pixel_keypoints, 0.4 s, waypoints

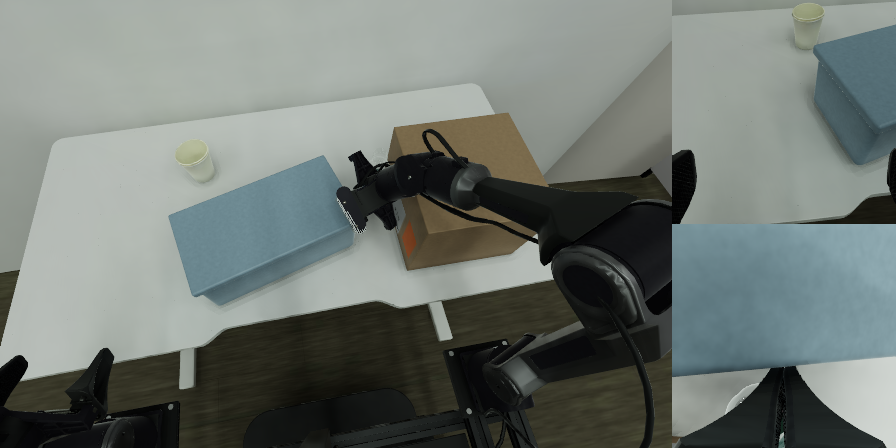R 42 -54 676, -36 7 93, -46 -88 -11, 0. L -341 173 411, -7 -54 84, 100 -8 3, 100. Camera 688, 0 -45 -89

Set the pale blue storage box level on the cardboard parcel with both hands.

R541452492515474492510461493
